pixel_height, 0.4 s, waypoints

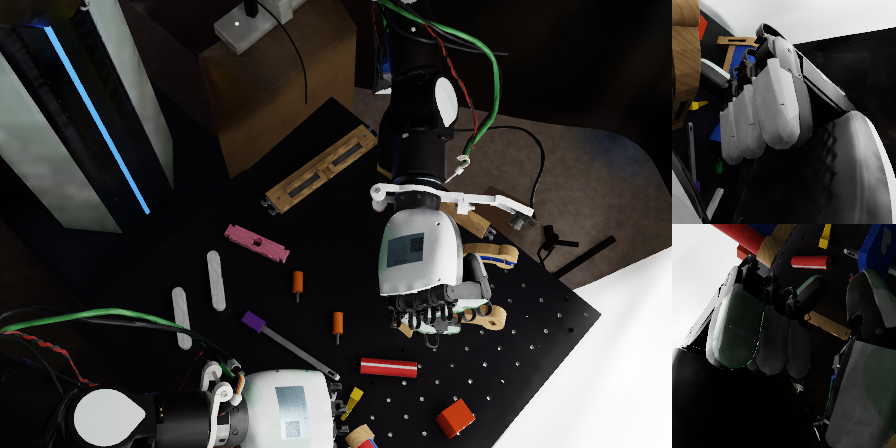R -53 801 126, 6 85 52, -100 3 6, 18, tips 39 93 68, 39 50 73, 24 75 5, 40 72 -8, 55 70 -20. L 135 779 235, 24 92 -31, -28 -24 -93, 15, tips 19 -92 79, 18 -50 80, 14 -73 18, 31 -73 7, 48 -74 -3. Camera 913, 0 91 41, 100 0 0

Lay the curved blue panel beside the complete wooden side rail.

R290414046498502503507t500500500 L455314133500500500485t500500500i500500500
